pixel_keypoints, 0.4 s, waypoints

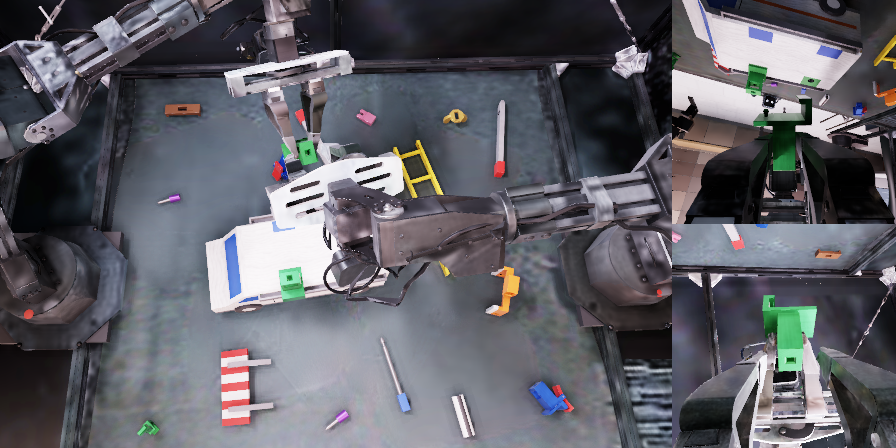R -33 -84 609, -36 -38 85, -92 29 -26, 36. L -43 -100 631, 15 88 45, 93 -28 25, 18. Camera 822, 1 -34 -94

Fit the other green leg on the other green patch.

R510445500481396492466402508 L449242501473382497459387504
